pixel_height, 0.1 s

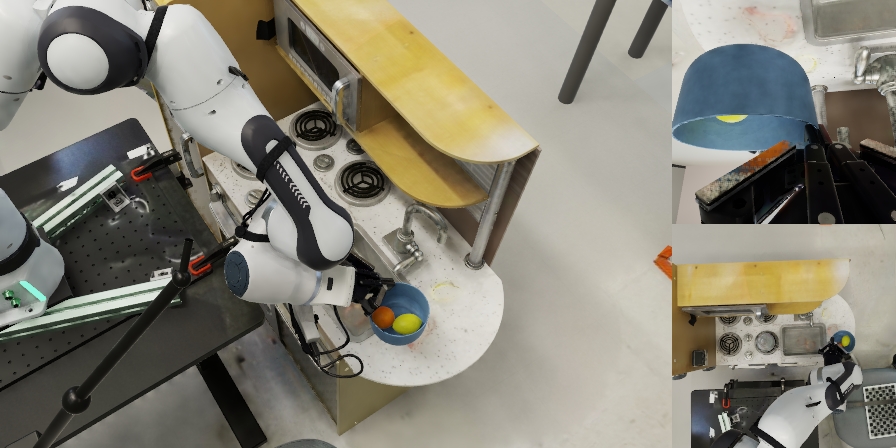R 93 1120 583, 71 65 29, -39 2 92, 4. Camera 1363, 0 84 54, 100 0 0

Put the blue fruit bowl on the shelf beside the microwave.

R366243297503475501496
